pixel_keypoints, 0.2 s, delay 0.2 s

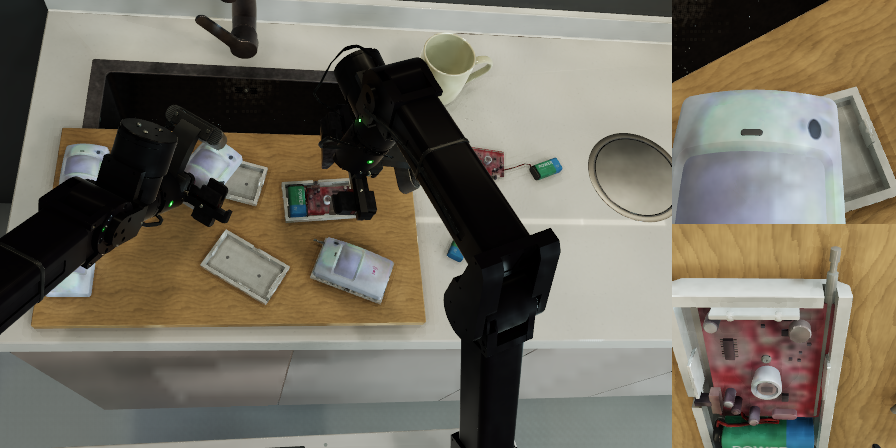R -8 -55 890, -37 41 83, 15 91 -38, 74. L -189 -66 855, 27 -24 93, 85 51 -12, 59. Camera 862, 12 -40 -91

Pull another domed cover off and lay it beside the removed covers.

R527380499489399500498490498 L317454502380441505341410500
